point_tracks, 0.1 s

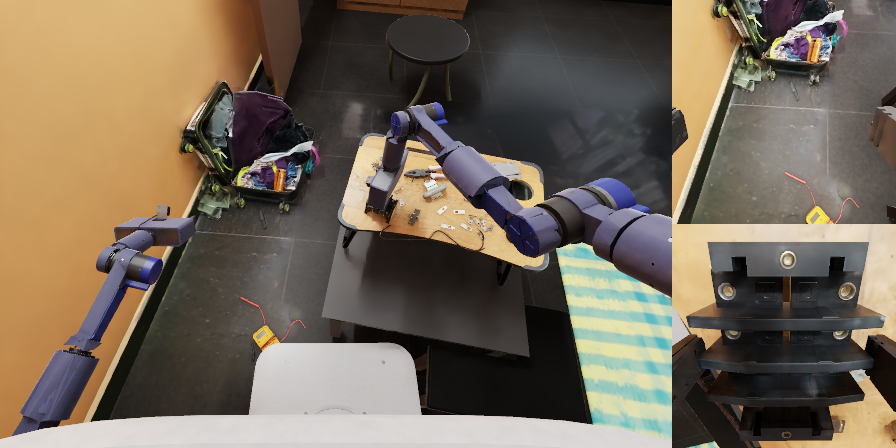R 133 -67 915, 0 50 87, 46 -77 45, 69. L -441 -13 885, -2 -29 96, 100 2 3, 82. Base. Head 0 60. Camera 816, 0 -50 -87
0: (388.6, 173.8, 0.811)
1: (376.3, 212.2, 0.895)
2: (388.5, 189.3, 0.934)
10: (154.0, 233.1, 0.770)
11: (195.3, 219.8, 0.886)
12: (157.9, 219.2, 0.883)
base: (0.000, 0.000, 0.000)
head: (-0.001, 1.047)

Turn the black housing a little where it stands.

0: (388.5, 173.8, 0.811)
1: (378.3, 211.9, 0.895)
2: (386.3, 189.6, 0.934)
head: (0.000, 1.045)
